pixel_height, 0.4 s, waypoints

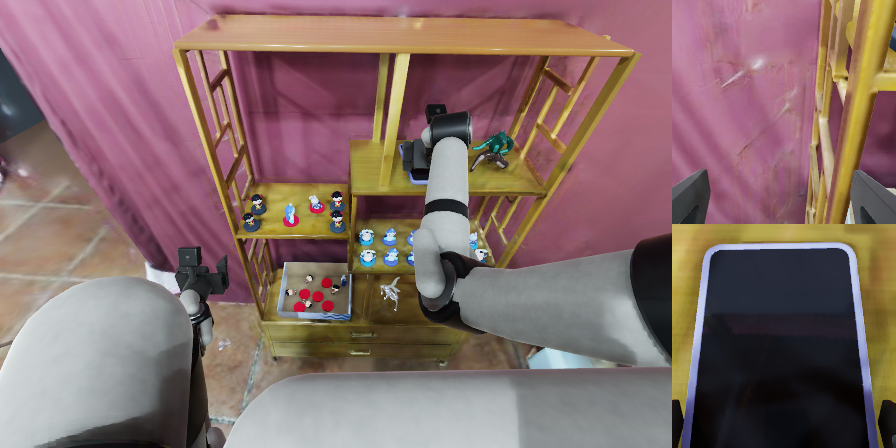R 225 416 659, -3 69 72, 100 1 3, 89. L -313 611 495, -1 17 98, 100 0 1, 63. Base. Camera 1036, 1 70 72, 100 -1 0

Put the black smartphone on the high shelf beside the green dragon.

R431156658506496500501 L212259425500500500502 B500500500
